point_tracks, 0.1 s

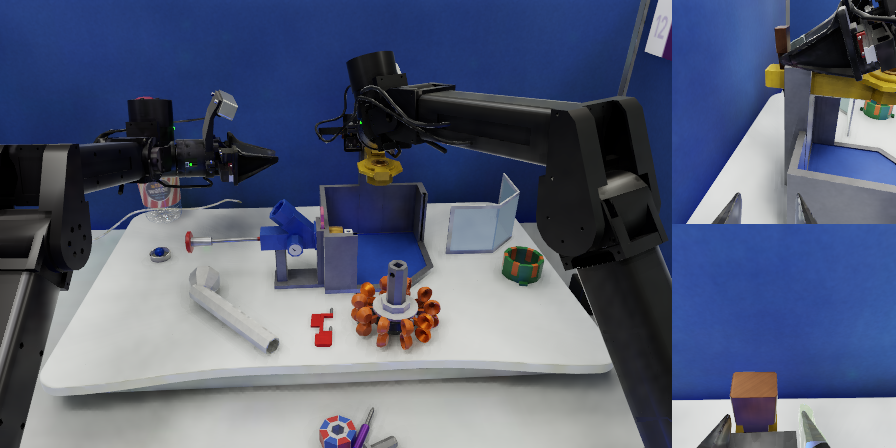R 62 -146 859, -1 -10 99, 100 -3 0, 33. L -108 -107 846, 95 -6 30, 30 46 -84, 28. Camera 465, 0 -88 -48
0: (381.1, 128.6, 0.740)
1: (358.1, 134.7, 0.859)
2: (390.4, 133.7, 0.859)
10: (191.3, 159.3, 0.810)
11: (271.6, 162.8, 0.826)
12: (265.9, 152.3, 0.867)

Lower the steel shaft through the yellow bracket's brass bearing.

0: (386.7, 120.0, 0.698)
1: (359.4, 125.0, 0.816)
2: (393.8, 125.8, 0.818)
10: (191.2, 159.3, 0.810)
11: (271.5, 162.8, 0.826)
12: (265.8, 152.2, 0.867)
